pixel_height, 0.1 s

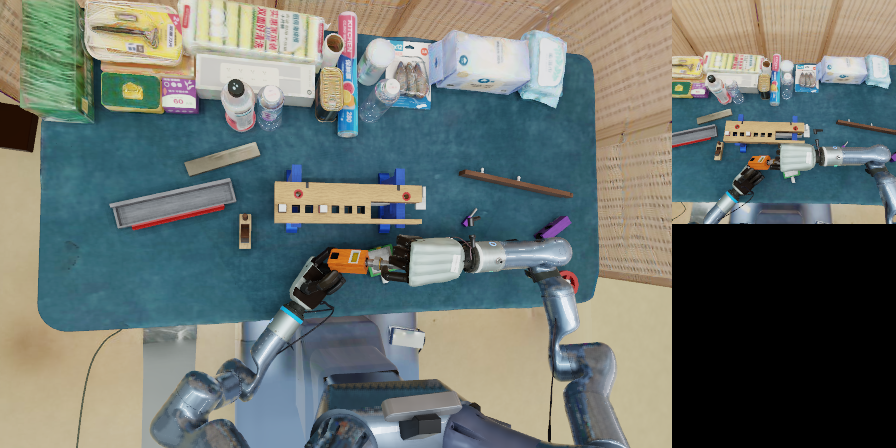R 253 737 -51, -48 84 -27, -83 -53 -18, 17, tips -16 99 111, -35 114 138, -40 78 98, -55 78 85, -68 79 71. L 163 802 -52, 40 -81 42, 33 56 76, 35, tips -6 96 119, 12 125 148, 17 79 86, 33 80 75, 51 81 70. Camera 948, 20 98 4, 98 -20 0

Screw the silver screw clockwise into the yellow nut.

R389265212494504500483t500500500i500500500 L337265146500500500465t500500501i500500500l500500500
